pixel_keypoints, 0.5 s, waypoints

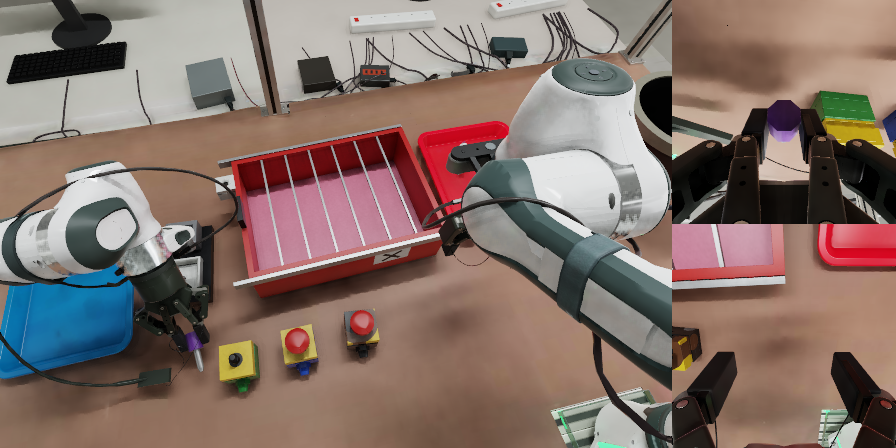R 247 39 659, 1 49 87, 98 -18 9, 82. L -278 224 708, 23 86 46, 93 -34 15, 26. Camera 790, -1 -48 -88

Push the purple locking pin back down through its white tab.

R660481501608540500663524501 L342505418370543498360547504
